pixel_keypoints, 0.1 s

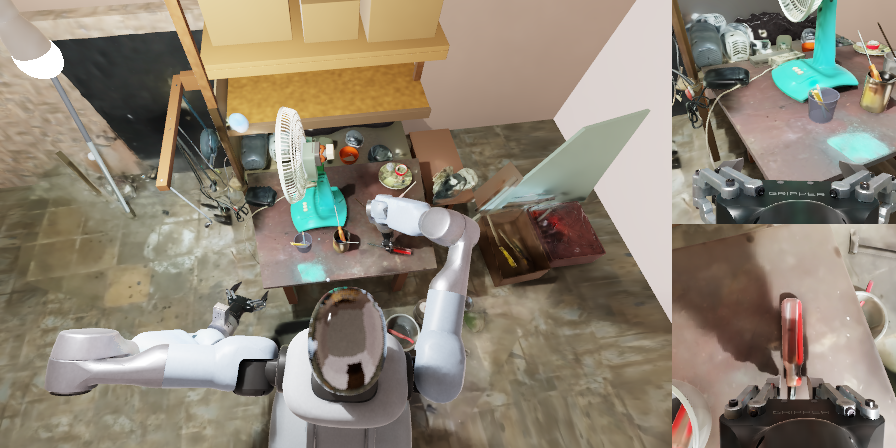R 222 99 1477, 18 51 84, -20 85 -48, 29. L -289 222 1274, 26 -44 86, 95 27 -15, 103. Camera 1353, -1 -49 -87

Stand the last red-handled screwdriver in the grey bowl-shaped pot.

R551515501553533497552539506 L403624500437601499403584501
